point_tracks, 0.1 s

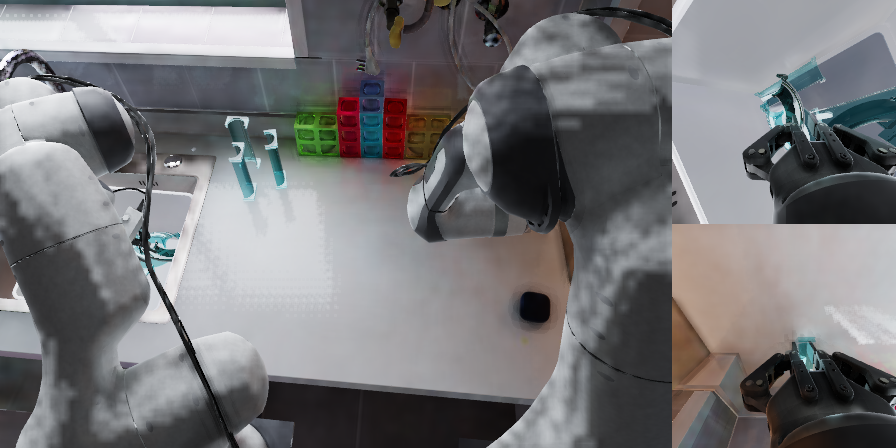R 255 -37 1064, 9 28 95, -99 -4 11, 23. L -436 71 1254, 39 35 85, -49 86 -13, 24. Camera 1117, -6 -53 -84
0: (475.0, 183.2, 0.949)
1: (476.8, 205.4, 1.061)
2: (454.5, 204.6, 1.066)
10: (109.0, 237.9, 1.152)
11: (142.5, 263.2, 1.252)
12: (152.7, 246.6, 1.257)

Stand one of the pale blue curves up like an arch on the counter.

0: (475.0, 185.1, 0.951)
1: (481.7, 207.5, 1.062)
2: (451.2, 206.4, 1.069)
10: (109.0, 237.9, 1.152)
11: (145.2, 258.7, 1.253)
12: (149.9, 251.0, 1.256)
